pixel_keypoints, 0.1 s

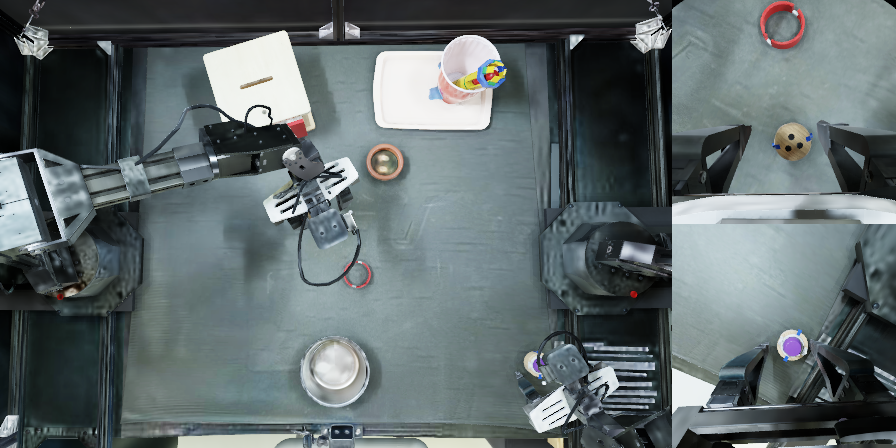R 362 257 805, -17 -25 95, 88 -48 3, 62. L -18 -14 777, 23 44 87, -89 46 -1, 53. Camera 849, -1 -8 -100

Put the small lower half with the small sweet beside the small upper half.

R745770504678724504719688503 L468459496475528495510487496
